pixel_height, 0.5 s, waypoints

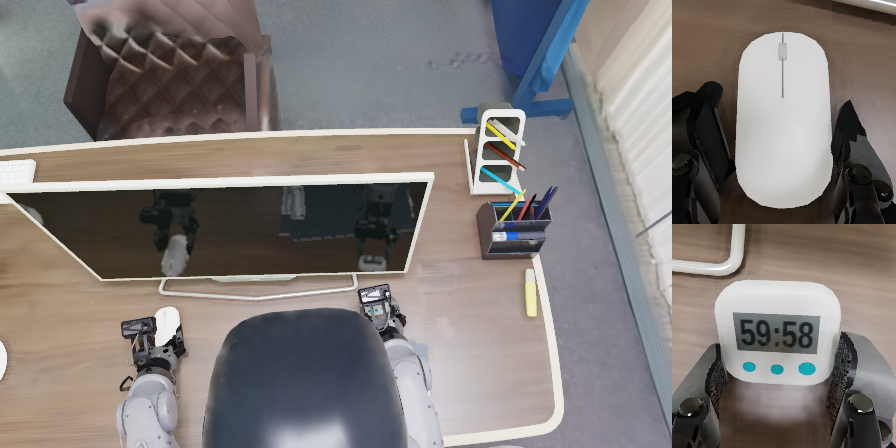R 82 1218 323, -16 64 75, 98 0 21, 64. L -420 1223 267, -16 59 79, 98 0 19, 60. Camera 1248, -1 91 41, 100 1 0

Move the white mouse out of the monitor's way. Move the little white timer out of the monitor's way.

R377305052500498499460 L162330045500500500459
